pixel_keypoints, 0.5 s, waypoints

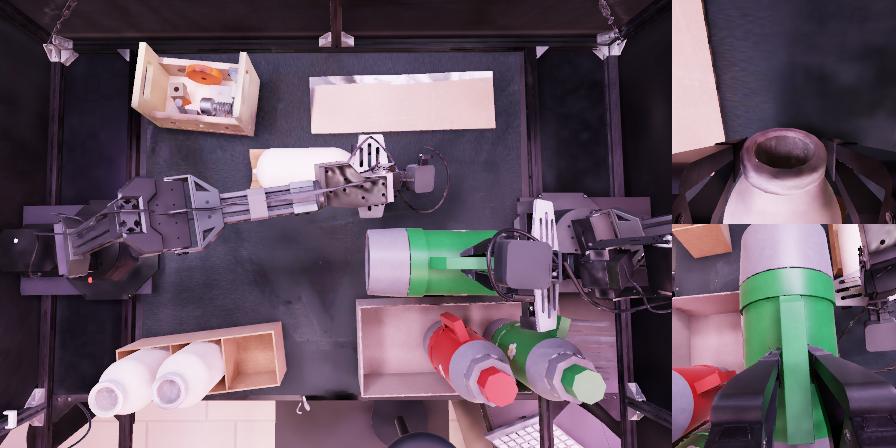R 181 53 548, -64 6 77, 0 -100 8, 14. L 50 -112 822, -2 -27 96, 2 96 27, 57. Camera 857, 0 -7 -100

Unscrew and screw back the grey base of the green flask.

R725560500632569501631547499 L522433424520450437522385433
